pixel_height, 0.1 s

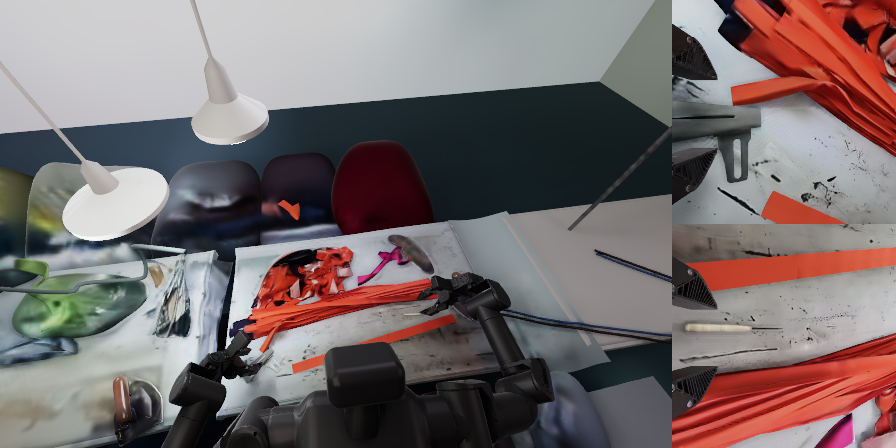R 341 1142 485, -56 83 -2, -4 0 100, 53. L -317 1146 278, 33 88 34, 72 0 -69, 64. Camera 1209, -1 78 62, 100 1 0

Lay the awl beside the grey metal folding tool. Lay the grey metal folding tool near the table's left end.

R421304066500500500497 L254359061500500500499
